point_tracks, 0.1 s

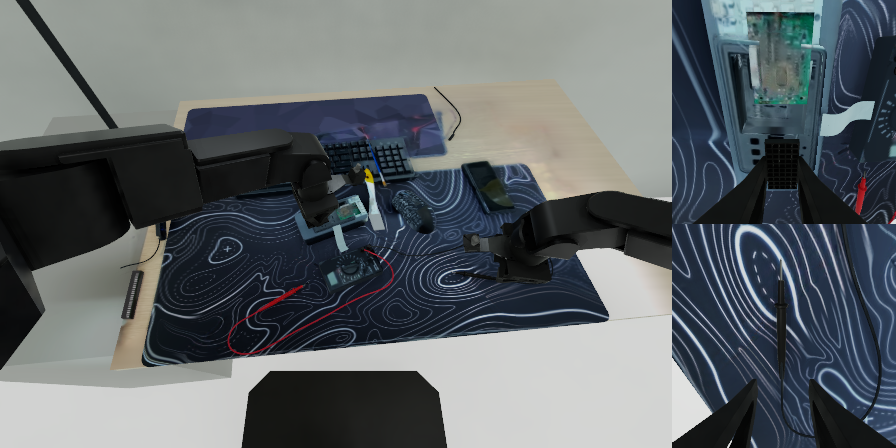R 324 89 585, 0 50 87, 15 -86 49, 40. L -40 -13 635, 3 57 82, 38 75 -54, 23. Base. Camera 601, 0 -51 -86
0: (536.6, 242.2, 0.481)
1: (503.0, 284.1, 0.570)
2: (499.4, 255.7, 0.600)
10: (311.5, 178.6, 0.537)
11: (320.6, 225.5, 0.624)
12: (313.7, 210.6, 0.647)
base: (0.000, 0.000, 0.000)

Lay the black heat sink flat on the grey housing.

0: (536.7, 242.2, 0.481)
1: (503.1, 284.1, 0.570)
2: (499.4, 255.7, 0.600)
10: (311.5, 178.7, 0.537)
11: (321.9, 228.2, 0.620)
12: (312.6, 208.1, 0.651)
base: (0.000, 0.000, 0.001)
